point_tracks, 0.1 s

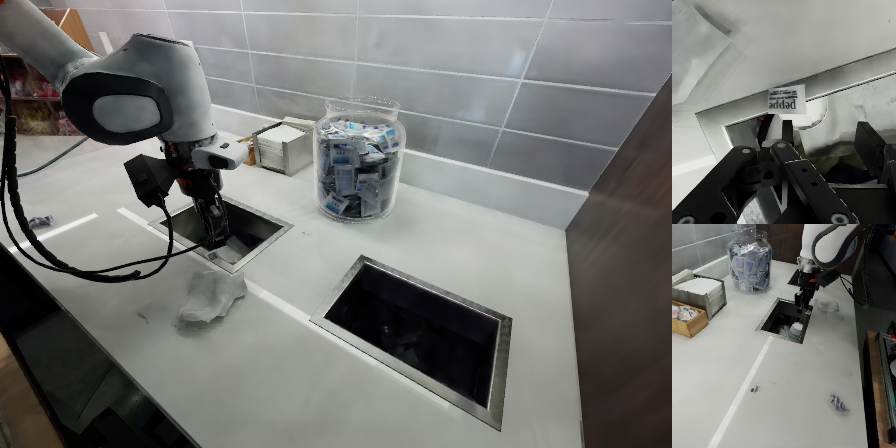R -255 25 575, -5 81 59, -62 -49 61, 50. Camera 399, 3 -80 -60
0: (202.0, 185.4, 0.504)
1: (221.4, 245.0, 0.553)
2: (209.7, 227.8, 0.596)

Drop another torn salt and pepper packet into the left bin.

0: (193.9, 189.9, 0.485)
1: (217.3, 250.3, 0.536)
2: (204.7, 232.8, 0.578)
